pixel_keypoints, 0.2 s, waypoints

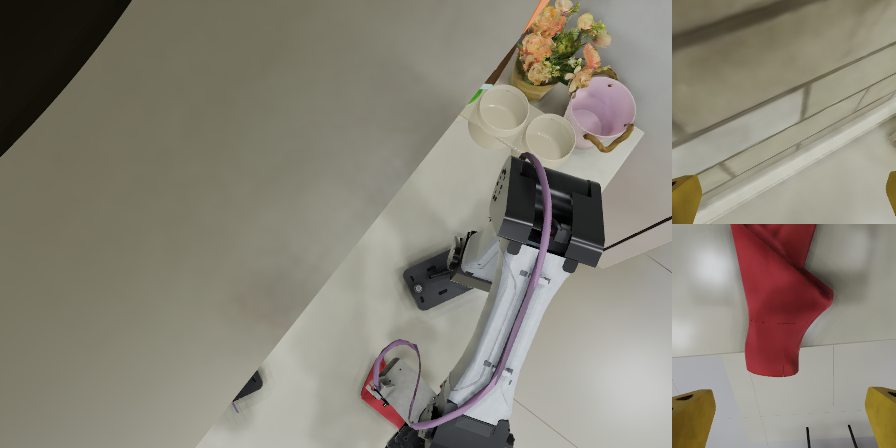R 130 275 896, 0 25 97, 68 -71 19, 78. L -269 -80 749, -33 -61 72, 92 -39 8, 94. Camera 1027, 0 -23 -97

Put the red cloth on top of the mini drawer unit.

R608798502571826505617751501
